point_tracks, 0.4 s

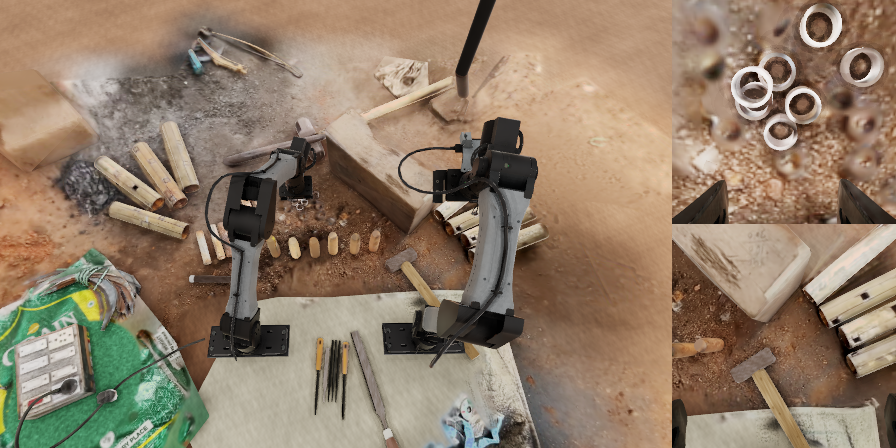R 275 -75 785, 1 2 100, 100 1 -1, 98. L -125 -89 1156, -1 33 95, 100 -7 3, 53. Camera 1064, 0 -46 -89
0: (479.4, 183.3, 0.665)
1: (431.9, 190.2, 0.786)
2: (484.8, 190.8, 0.784)
10: (294.5, 181.2, 1.042)
11: (309.2, 196.5, 1.157)
12: (287.0, 197.9, 1.154)

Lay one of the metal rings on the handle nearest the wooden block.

0: (479.4, 183.3, 0.665)
1: (431.8, 190.1, 0.786)
2: (484.8, 190.7, 0.784)
10: (294.8, 188.4, 1.080)
11: (309.1, 202.3, 1.194)
12: (287.6, 203.8, 1.192)
